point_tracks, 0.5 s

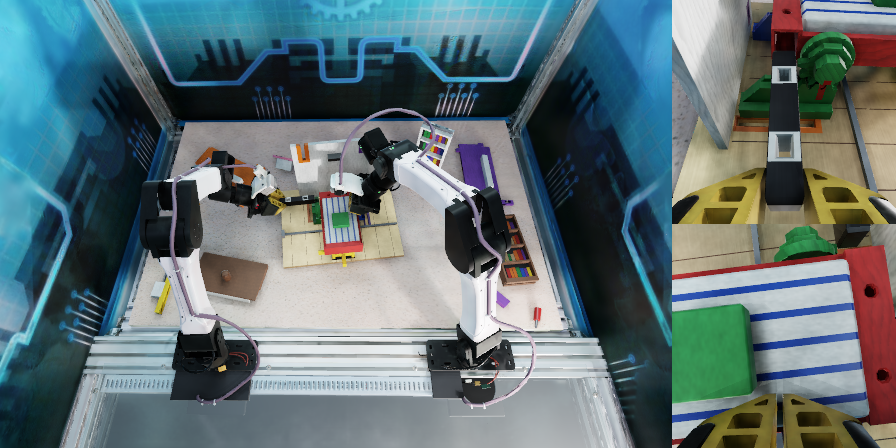R 44 -44 975, -47 44 76, 1 -86 50, 0. L -152 -59 1032, 89 17 43, 10 84 -53, 16. Camera 942, -2 -48 -88
0: (377.7, 183.6, 0.883)
1: (352.5, 210.7, 0.970)
2: (352.4, 204.3, 0.980)
10: (238.9, 194.3, 0.981)
11: (281.9, 208.3, 1.023)
12: (281.7, 197.9, 1.042)

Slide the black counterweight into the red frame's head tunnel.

0: (377.2, 184.7, 0.893)
1: (352.7, 211.0, 0.981)
2: (352.6, 204.6, 0.991)
10: (241.7, 193.5, 0.978)
11: (284.6, 205.1, 1.025)
12: (284.5, 199.1, 1.035)
